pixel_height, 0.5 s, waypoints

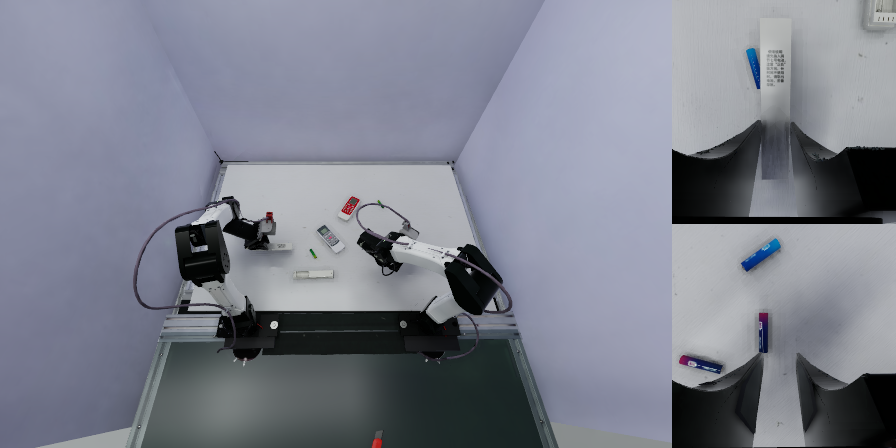R 228 908 397, 48 75 46, 74 -7 -67, 29. L -255 899 454, 68 73 2, 4 0 -100, 26. Camera 957, 1 85 52, 100 -1 0

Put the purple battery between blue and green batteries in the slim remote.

R394255054511502502499 L267245058501500501474
